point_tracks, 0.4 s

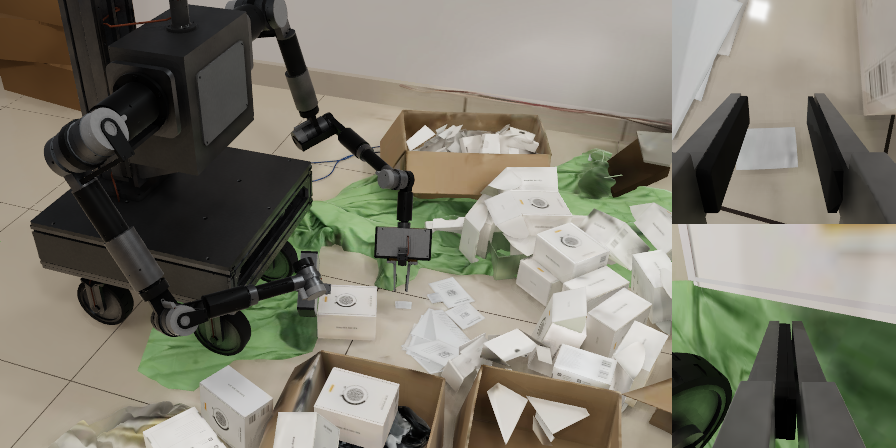R -65 195 2049, 4 34 94, -5 94 -33, 0. L 178 171 2064, -4 100 7, -100 -5 8, 24. Camera 1387, 0 -83 -56
0: (308.7, 284.2, 1.936)
1: (312.3, 292.2, 2.052)
2: (311.8, 299.3, 2.045)
10: (403.0, 243.0, 2.055)
11: (392.8, 286.1, 2.066)
12: (409.0, 287.0, 2.062)

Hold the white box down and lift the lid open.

0: (308.7, 284.2, 1.936)
1: (312.3, 292.1, 2.052)
2: (311.9, 299.3, 2.045)
10: (399.5, 246.8, 2.068)
11: (388.7, 290.0, 2.057)
12: (405.1, 291.1, 2.053)
